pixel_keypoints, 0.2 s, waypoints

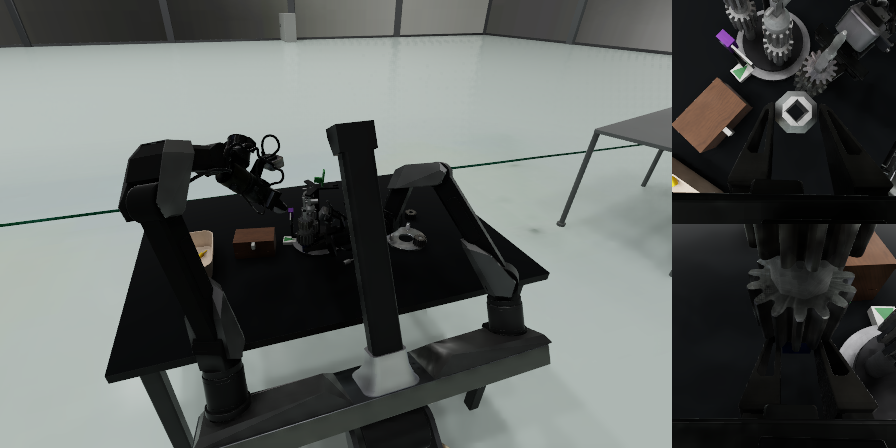R -84 65 1038, -95 27 15, -3 -54 84, 22. L -152 -50 935, 46 34 82, 74 36 -57, 34. Camera 680, 0 -85 -53

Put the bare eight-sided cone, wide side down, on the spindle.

R510517502471535510472530493 L422418491458452494447444488
